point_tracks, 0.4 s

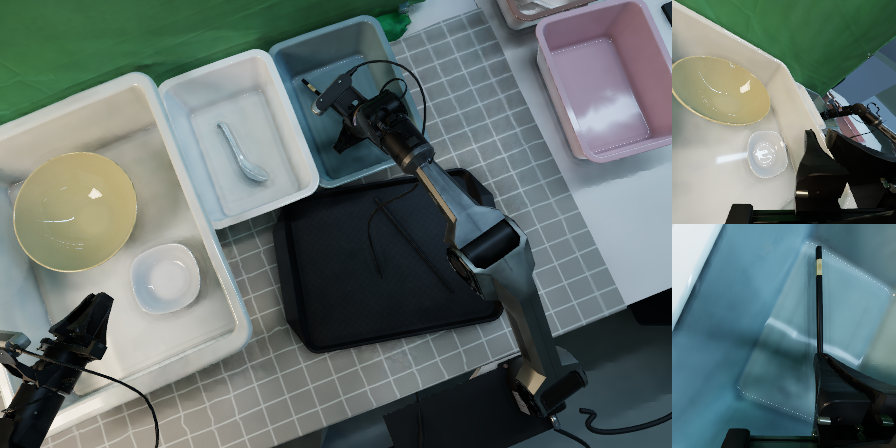R 36 -197 999, -15 -13 98, 68 -74 0, 4. L -353 116 746, 27 -82 50, 80 -10 -59, 22. Camera 982, 0 -19 -98
0: (367.4, 119.7, 0.881)
1: (350.3, 128.3, 0.999)
2: (358.6, 119.2, 0.999)
10: (51.1, 382.8, 0.686)
11: (103.7, 302.9, 0.733)
12: (88.7, 303.0, 0.758)

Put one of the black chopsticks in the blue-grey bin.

0: (366.7, 120.9, 0.896)
1: (347.0, 131.8, 1.013)
2: (360.6, 117.2, 1.013)
10: (51.0, 382.8, 0.686)
11: (103.8, 302.9, 0.733)
12: (88.7, 303.0, 0.758)
